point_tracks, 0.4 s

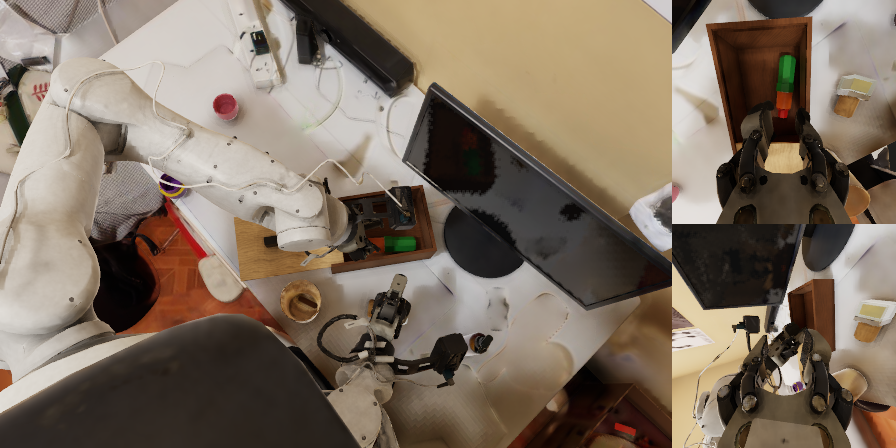R 100 104 848, 36 -66 66, -7 68 73, 47. L 65 26 976, 48 17 86, 13 96 -26, 28. Camera 1041, 0 -27 -96
0: (374.7, 349.9, 0.769)
1: (401.5, 276.0, 0.823)
2: (394.8, 300.8, 0.872)
10: (340.7, 227.5, 0.872)
11: (373.1, 250.5, 0.970)
12: (369.2, 225.5, 0.982)

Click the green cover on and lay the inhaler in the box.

0: (374.7, 349.9, 0.769)
1: (401.5, 275.9, 0.823)
2: (394.8, 300.9, 0.872)
10: (349.9, 215.0, 0.877)
11: (380.5, 238.9, 0.975)
12: (375.9, 214.8, 0.988)
